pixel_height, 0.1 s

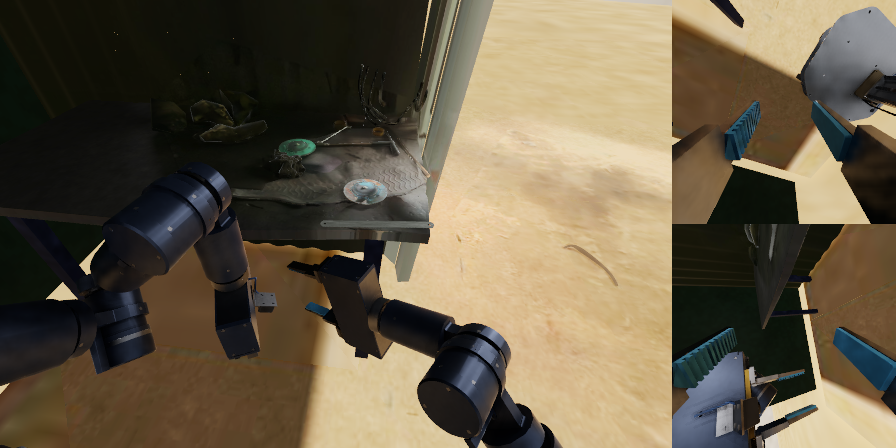R -55 465 361, -75 34 57, 27 94 -20, 91. L -145 507 287, 1 100 -1, 29 -1 -96, 48. Base. Head 14 41. Camera 563, 0 66 76, 100 0 0

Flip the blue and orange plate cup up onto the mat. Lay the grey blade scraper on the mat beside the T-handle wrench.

R305288098500500500499 L250337057500500500499 B510502495 E500499
